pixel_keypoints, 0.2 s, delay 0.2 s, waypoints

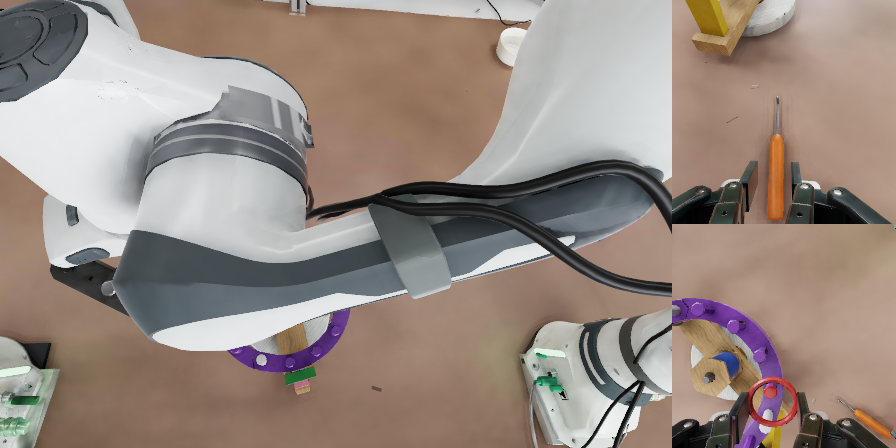R -172 57 486, -8 41 91, -92 -39 10, 45. L -306 -89 707, 20 79 58, -86 43 -28, 32. Camera 706, 10 -39 -92

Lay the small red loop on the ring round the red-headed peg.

R357514534387569529373558520 L322351502338442501363427501
